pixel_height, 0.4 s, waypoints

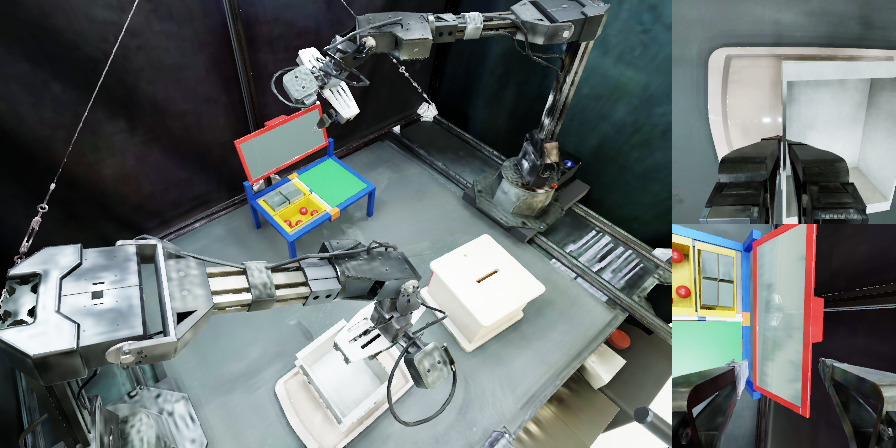R -62 424 662, -52 83 21, -57 -52 63, 62. L 51 590 230, -12 99 -10, -78 -15 -61, 2. Camera 681, 0 76 65, 100 0 0

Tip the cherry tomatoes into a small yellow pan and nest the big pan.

R294113261500501501501 L364354075498500503498
